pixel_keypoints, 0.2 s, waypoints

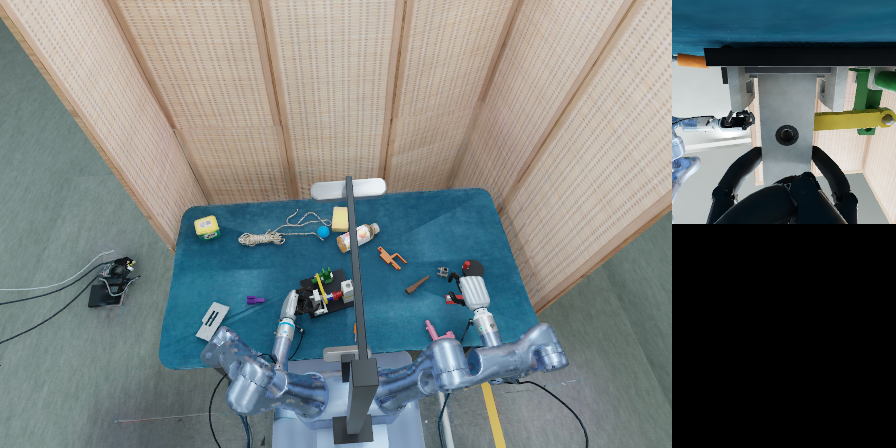R 385 213 1299, -73 6 68, -6 -100 3, 30, tips -31 98 112, -51 121 134, -52 87 95, -55 85 65, -70 83 53. L -71 272 1397, 95 -26 16, -31 -80 52, 40, tips 23 97 120, 45 126 140, 38 76 82, 48 74 63, 62 70 51. Camera 1406, -1 -54 -84

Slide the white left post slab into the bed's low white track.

R649597500614607500613581500i500500500 L450626501481608493483615508t500500500l500500500
